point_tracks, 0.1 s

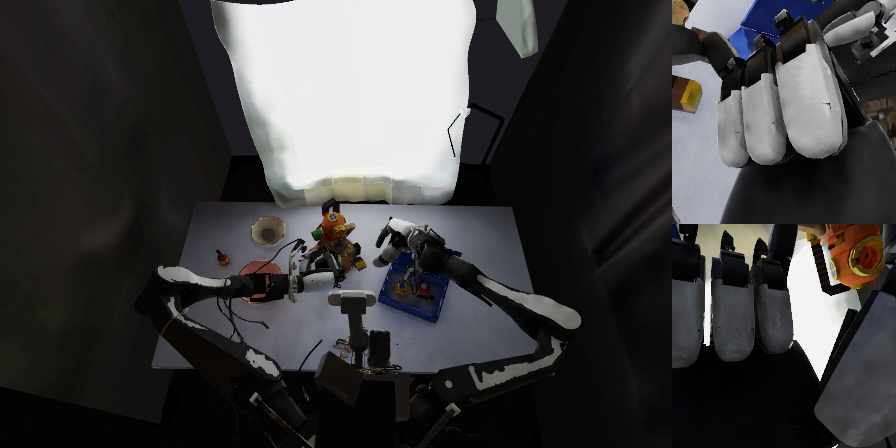R 126 86 1135, -84 33 44, -15 63 -76, 60, tips 31 117 77, 34 31 83, 22 77 10, 38 76 -3, 52 74 -17. L -27 96 1169, 21 -25 95, 96 22 -15, 45, tips 31 -104 76, 33 -33 78, 21 -71 12, 36 -70 -1, 51 -70 -13. Camera 1200, -2 -53 -85
0: (417.0, 240.5, 1.082)
1: (379.9, 244.2, 1.165)
2: (378.1, 263.0, 1.104)
3: (0.031, 0.117, 0.077)
4: (0.034, 0.031, 0.083)
5: (0.022, 0.077, 0.010)
6: (0.038, 0.076, -0.003)
7: (0.052, 0.074, -0.017)
10: (316.9, 270.0, 1.056)
11: (337.4, 258.2, 1.164)
12: (316.7, 253.2, 1.174)
13: (0.031, -0.104, 0.076)
14: (0.033, -0.033, 0.078)
15: (0.021, -0.071, 0.012)
16: (0.036, -0.070, -0.001)
17: (0.051, -0.070, -0.013)

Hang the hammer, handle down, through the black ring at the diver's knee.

0: (417.0, 240.5, 1.082)
1: (380.0, 243.6, 1.168)
2: (378.1, 263.7, 1.102)
4: (0.034, 0.032, 0.083)
10: (317.3, 270.9, 1.062)
11: (330.5, 257.5, 1.174)
12: (324.2, 256.0, 1.177)
